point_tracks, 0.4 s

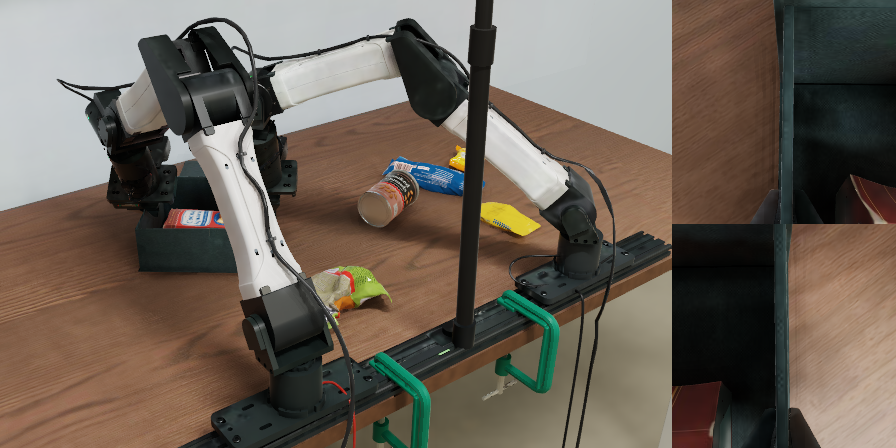R -110 -22 1354, 3 60 80, 100 0 -3, 3. L -302 -26 1364, 0 44 90, 100 2 -1, 3. Camera 696, 0 -87 -49
0: (261.7, 162.5, 1.258)
1: (261.9, 210.8, 1.355)
2: (276.1, 210.8, 1.354)
10: (137.4, 171.8, 1.256)
11: (159.8, 208.2, 1.363)
12: (145.9, 208.0, 1.364)

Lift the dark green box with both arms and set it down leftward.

0: (261.4, 163.3, 1.260)
1: (262.5, 211.5, 1.356)
2: (274.7, 211.3, 1.356)
10: (137.0, 174.7, 1.256)
11: (159.5, 210.8, 1.364)
12: (147.4, 210.8, 1.364)
